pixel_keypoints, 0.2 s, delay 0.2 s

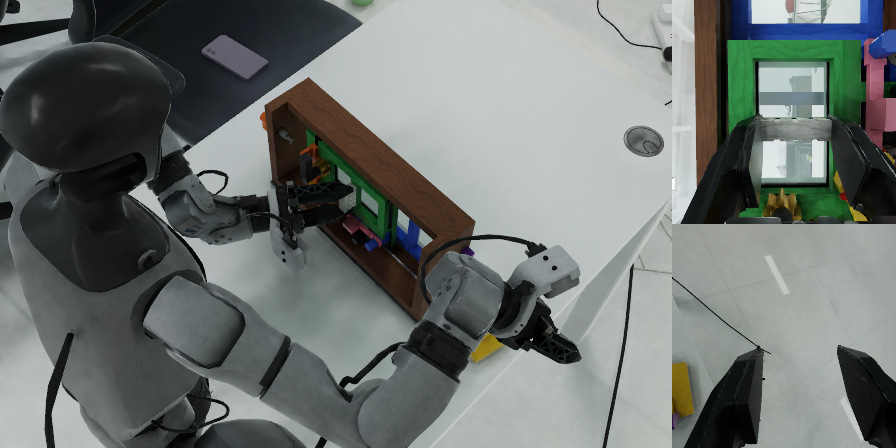R 260 136 966, 75 42 50, 28 49 -83, 48. L 12 -32 1150, 98 -17 9, 1 54 84, 42. Camera 1054, 0 -55 -84

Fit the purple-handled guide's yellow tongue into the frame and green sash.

R596634564611627588646691613 L423486500509471485509459515
